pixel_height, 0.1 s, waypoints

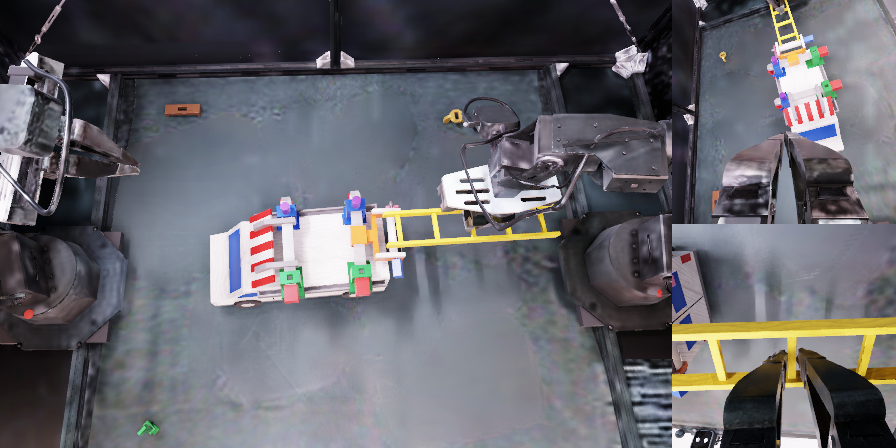R 204 659 236, -8 100 1, 99 8 9, 5. L -212 460 229, 71 70 8, -11 22 -97, 0. Camera 822, 1 94 34, 100 -1 0

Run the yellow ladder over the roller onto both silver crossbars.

R471227152499501500495 L129165361500500500500
